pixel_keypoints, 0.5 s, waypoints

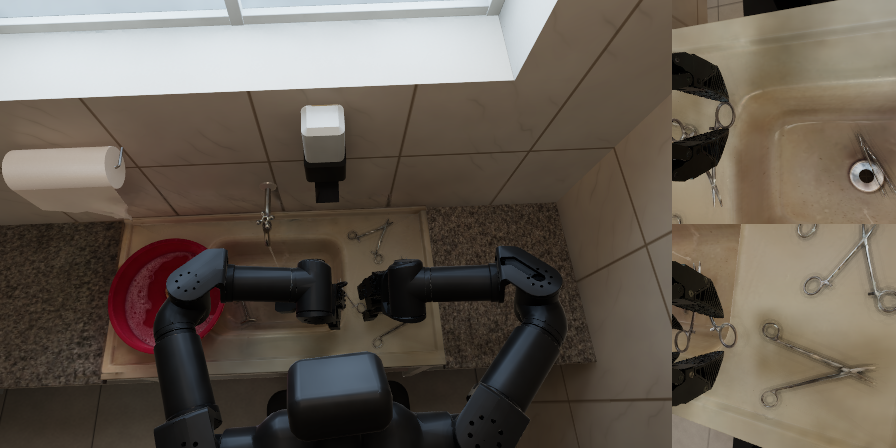R 76 235 1264, -21 41 89, 17 91 -38, 38. L 2 262 1271, 14 37 92, -1 -92 38, 32. Camera 1346, -1 -38 -92

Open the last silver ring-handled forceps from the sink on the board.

R536609515523613513527638515 L494623500501630495501641505
